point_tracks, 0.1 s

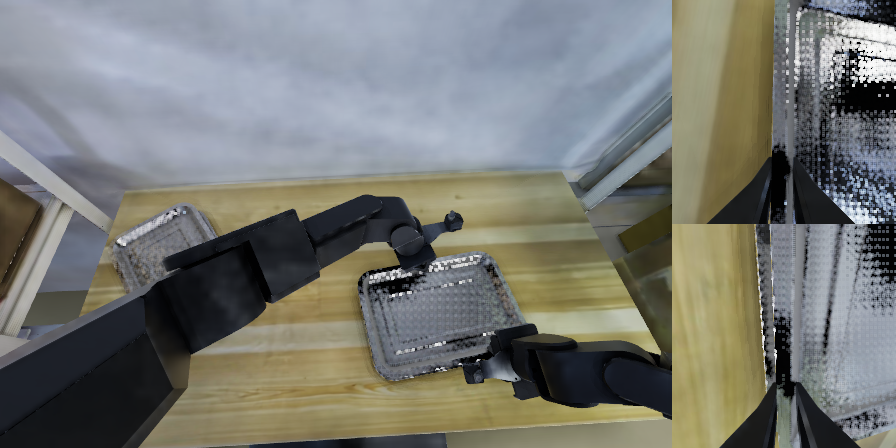R 294 238 552, -5 27 96, -18 -95 26, 14. L 185 86 642, 47 56 68, 18 70 -69, 15. Base. Camera 647, -1 -50 -87
0: (541.2, 364.0, 0.436)
1: (498.2, 362.5, 0.547)
2: (492.3, 342.9, 0.556)
10: (404.3, 234.5, 0.560)
11: (425.2, 270.8, 0.629)
12: (418.9, 257.8, 0.654)
base: (0.000, 0.000, 0.000)

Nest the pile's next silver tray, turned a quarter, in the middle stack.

0: (540.7, 365.8, 0.437)
1: (497.0, 359.7, 0.549)
2: (493.5, 348.2, 0.554)
10: (404.4, 234.8, 0.560)
11: (423.8, 268.2, 0.635)
12: (420.3, 260.8, 0.649)
